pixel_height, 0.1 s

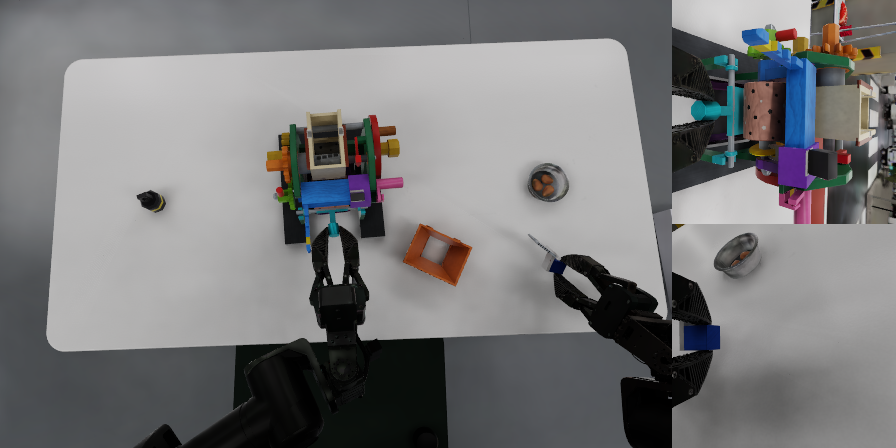R 400 817 56, -23 80 55, -26 49 -83, 24. L -11 773 114, -7 45 89, 100 -1 9, 18. Camera 867, -1 99 17, 100 1 0

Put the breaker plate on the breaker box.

R567263068509486504487 L334235083504501501485
